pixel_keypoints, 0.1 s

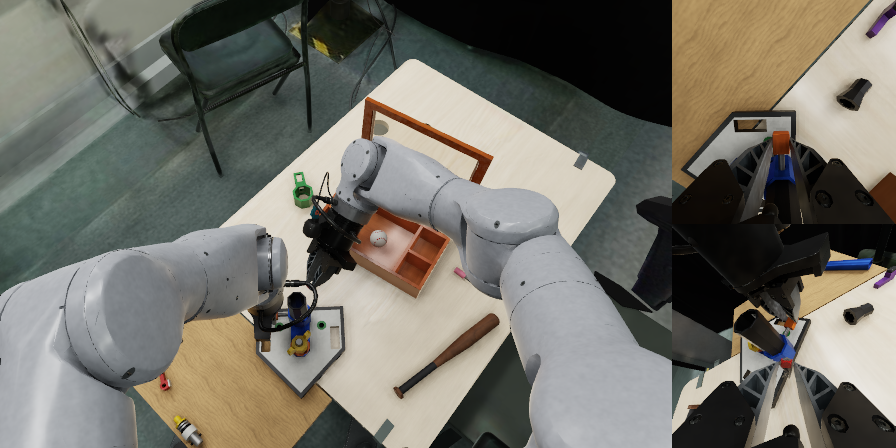R -46 110 880, -46 84 29, -45 -50 74, 16. L -120 170 882, -1 47 88, -4 -88 47, 19. Camera 902, 0 -47 -88

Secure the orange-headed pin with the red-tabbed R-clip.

R505508500478591507474582493 L434602500442621498441647501
